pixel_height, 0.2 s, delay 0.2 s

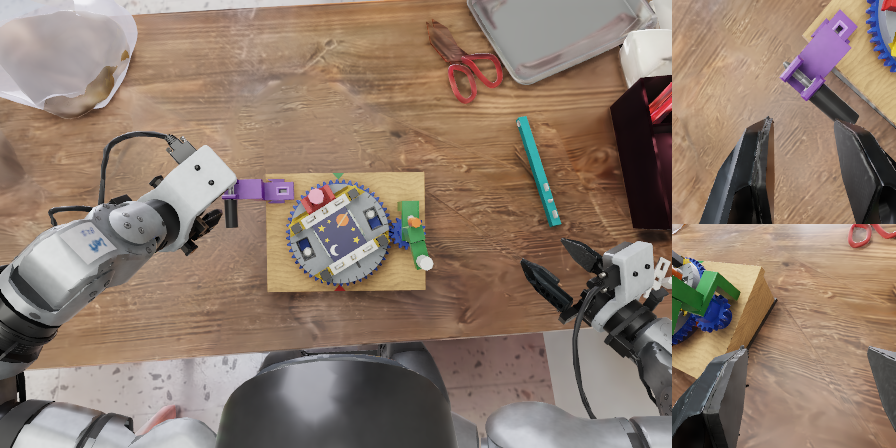R 272 595 107, -50 45 74, 86 25 43, 65. L -159 551 166, 21 85 48, 68 23 -70, 33. Camera 737, 0 97 24, 100 0 0

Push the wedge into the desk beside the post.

R549256141500500500501 L198214154511479468499
